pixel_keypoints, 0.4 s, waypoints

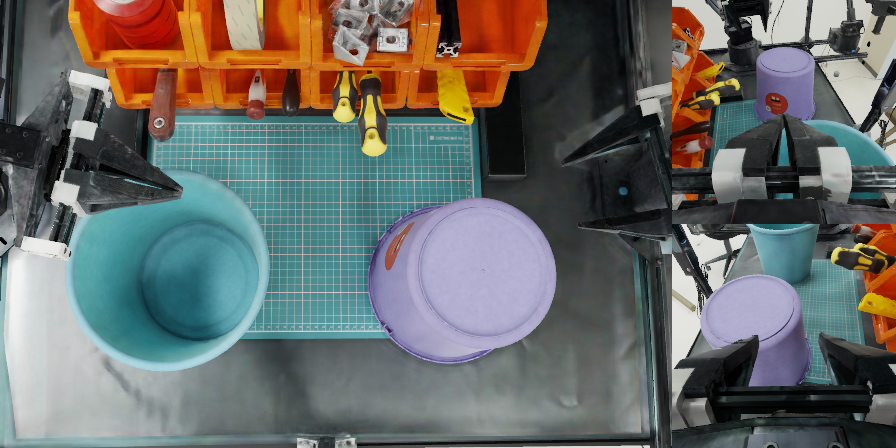R 243 -34 575, -90 23 38, -16 -96 21, 60. L -150 -31 514, 94 22 26, -17 97 -19, 0. Camera 782, 2 -18 -98

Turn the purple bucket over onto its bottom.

R879578620768635626764524607 L330432454448507546453475546
